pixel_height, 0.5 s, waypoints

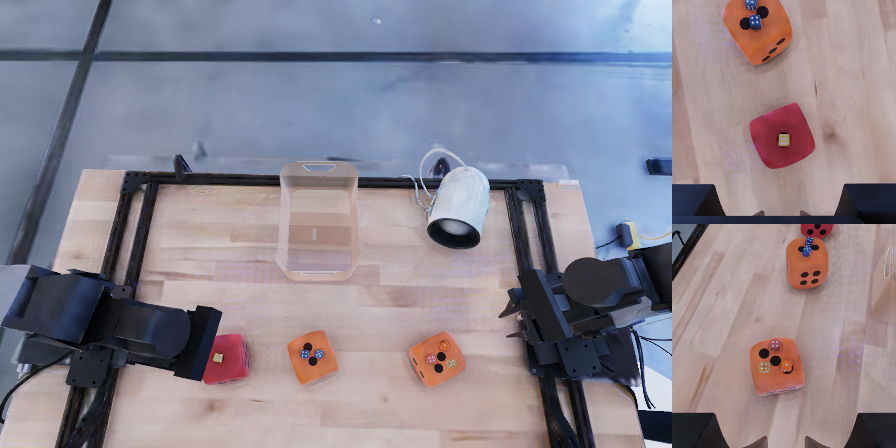R 295 696 125, -65 74 -17, -25 0 97, 30. L -260 698 93, 31 95 -6, -19 0 -98, 30. Camera 884, 1 91 40, 100 -1 0

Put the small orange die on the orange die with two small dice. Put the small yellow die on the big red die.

done
